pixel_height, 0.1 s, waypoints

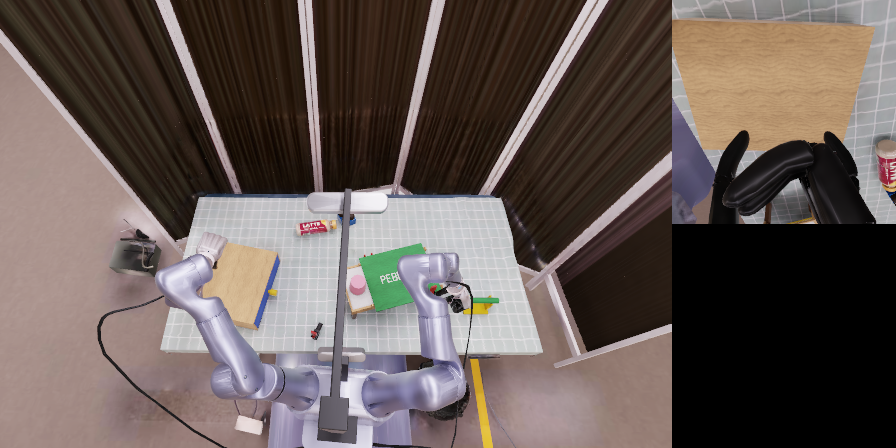R 351 1211 411, -58 75 31, 81 58 10, 26, tips -28 94 107, -49 116 133, -43 80 79, -55 82 65, -70 76 55. L -413 1118 534, 18 98 -3, 19 0 98, 70, tips 32 81 127, 50 136 140, 44 69 83, 55 73 67, 70 70 57. Camera 1348, -1 86 51, 100 1 0

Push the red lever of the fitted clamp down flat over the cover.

R438298142499492467506t500500500i500499500l500500500 L219257230499501500501t500501499i500499500
